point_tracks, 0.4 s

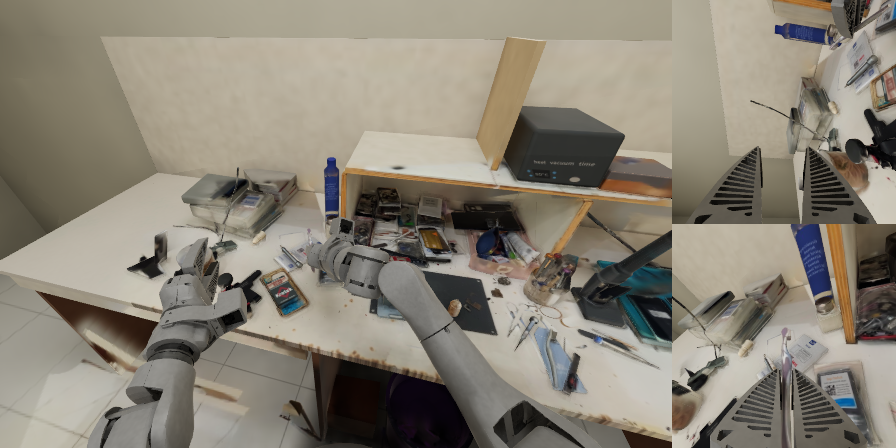R -68 76 791, -37 -1 93, 90 27 36, 14. L -277 67 588, -20 -50 84, 12 84 53, 58. Base. Camera 633, 0 -81 -59
0: (326.2, 255.1, 0.679)
1: (307.1, 248.8, 0.785)
2: (318.0, 251.6, 0.797)
10: (194.8, 295.1, 0.487)
11: (214.6, 268.5, 0.608)
12: (201.3, 240.6, 0.567)
base: (0.000, 0.000, 0.000)

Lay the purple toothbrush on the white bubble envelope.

0: (301.6, 259.7, 0.717)
1: (290.9, 255.7, 0.828)
2: (297.4, 256.2, 0.834)
10: (194.8, 295.1, 0.487)
11: (214.7, 268.7, 0.609)
12: (201.2, 240.3, 0.567)
